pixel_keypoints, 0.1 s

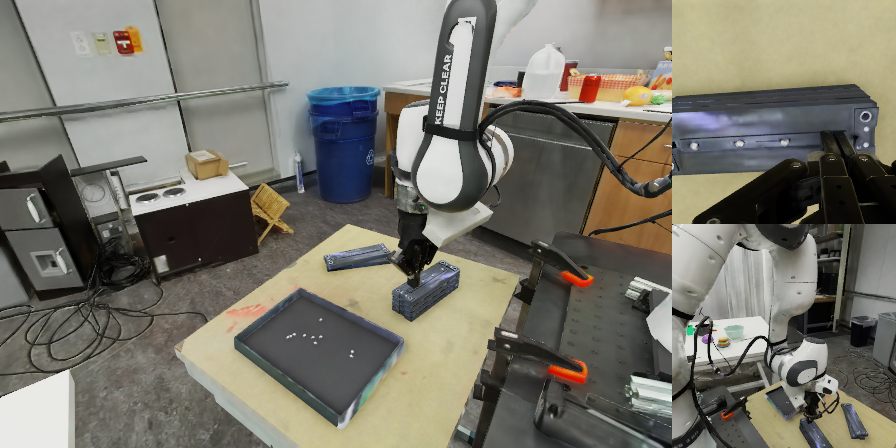R 157 114 706, 5 88 47, -80 31 -51, 5. Camera 398, -4 -88 -47

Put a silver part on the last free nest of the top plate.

R579507502579581499573588503
